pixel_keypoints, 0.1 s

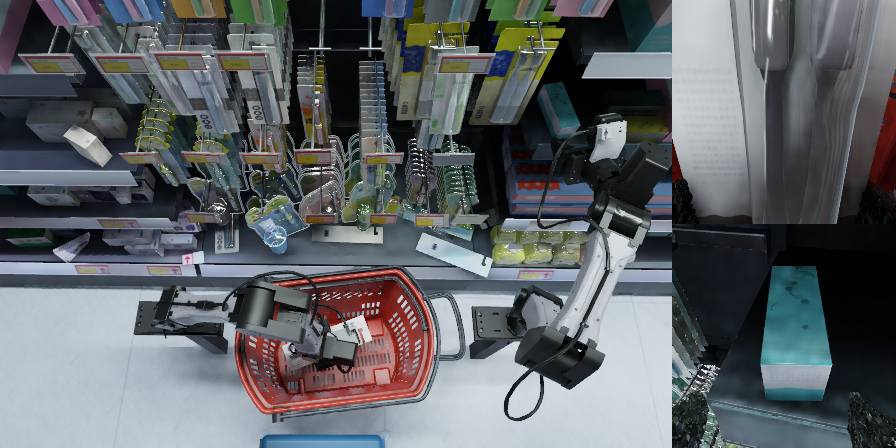R 465 -164 988, -17 -69 70, 98 -17 7, 71. L -28 326 1372, 12 17 98, 34 92 -20, 72. Camera 1607, -2 -39 -92

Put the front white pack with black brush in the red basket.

R763411523712360520751351518 L485697548492722540486680544
